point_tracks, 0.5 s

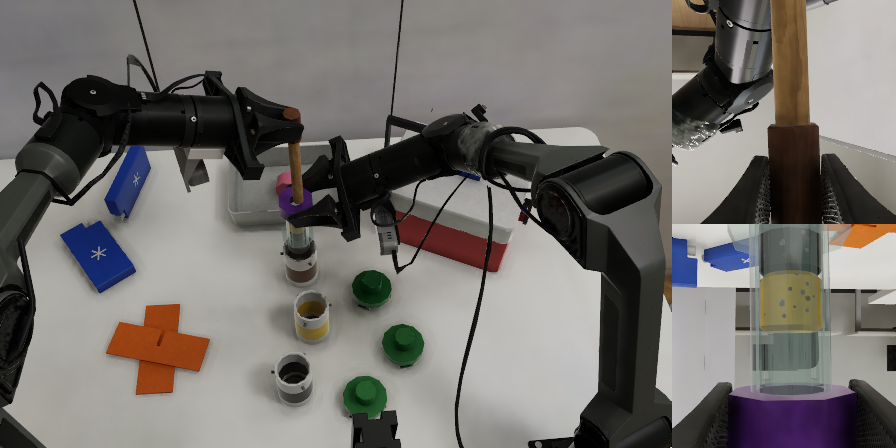R -51 -26 933, -89 33 30, 11 81 -58, 46. L -57 -117 794, 86 -5 51, -38 -74 55, 20. Camera 919, 0 -59 -81
0: (378.1, 174.2, 0.897)
1: (297.2, 186.3, 0.952)
2: (300.7, 224.3, 0.914)
10: (188.5, 122.4, 0.733)
11: (281.7, 114.0, 0.805)
12: (293.1, 136.3, 0.783)

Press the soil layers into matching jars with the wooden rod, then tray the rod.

0: (377.5, 181.4, 0.909)
1: (299.3, 206.0, 0.953)
2: (300.3, 217.4, 0.941)
10: (188.8, 129.0, 0.745)
11: (282.5, 123.9, 0.813)
12: (288.3, 135.1, 0.802)
